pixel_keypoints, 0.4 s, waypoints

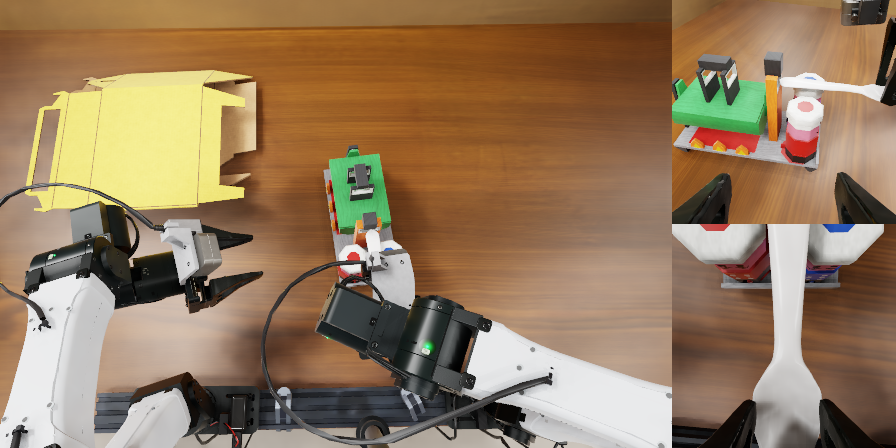R 73 134 642, -2 4 100, 99 -12 3, 33. L -121 46 610, 91 -17 38, 30 90 -30, 52. Camera 791, 0 -31 -95

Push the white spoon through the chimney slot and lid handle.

R559638510532618508559612508 L321578500419584501407517499
